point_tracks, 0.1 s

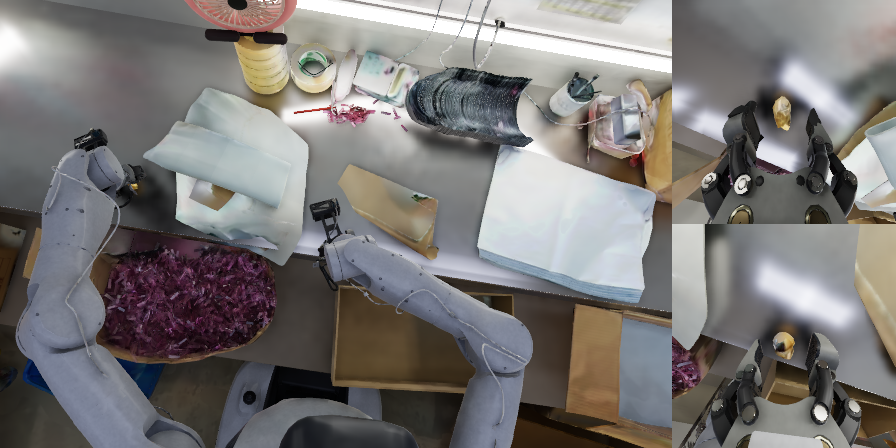R 2 52 1070, -13 -7 99, 96 -27 11, 63. L -532 -114 1063, -18 -5 98, 88 -45 14, 63. Camera 1071, 6 -19 -98
0: (343.6, 250.0, 0.952)
1: (321.3, 248.3, 1.066)
2: (351.7, 239.4, 1.075)
10: (114.0, 176.9, 0.945)
11: (145.5, 172.9, 1.069)
12: (115.1, 186.9, 1.057)

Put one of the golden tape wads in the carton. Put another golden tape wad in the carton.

0: (343.1, 250.4, 0.956)
1: (321.1, 248.7, 1.070)
2: (351.2, 239.8, 1.079)
10: (115.1, 177.5, 0.949)
11: (146.1, 173.4, 1.073)
12: (115.9, 187.3, 1.061)
